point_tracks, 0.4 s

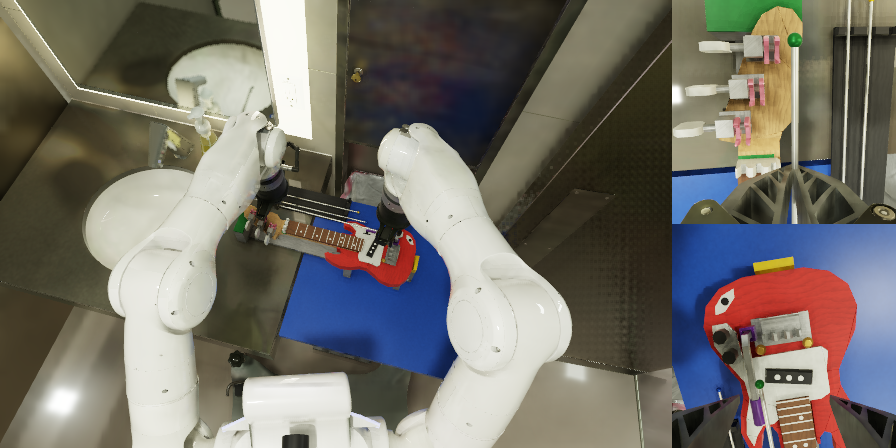R 126 16 966, -1 44 90, -42 81 -41, 46. L -141 -47 1051, 2 34 94, 27 -91 32, 3. Camera 1083, 1 -44 -90
0: (399.5, 205.6, 0.858)
1: (397.0, 219.5, 0.979)
2: (386.4, 243.3, 0.953)
10: (270.7, 183.7, 0.938)
11: (280.1, 200.6, 1.055)
12: (277.2, 208.8, 1.048)

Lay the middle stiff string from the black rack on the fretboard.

0: (399.6, 205.7, 0.858)
1: (397.1, 219.5, 0.979)
2: (386.4, 243.5, 0.952)
10: (278.7, 191.5, 0.947)
11: (285.7, 211.2, 1.060)
12: (283.1, 218.3, 1.052)
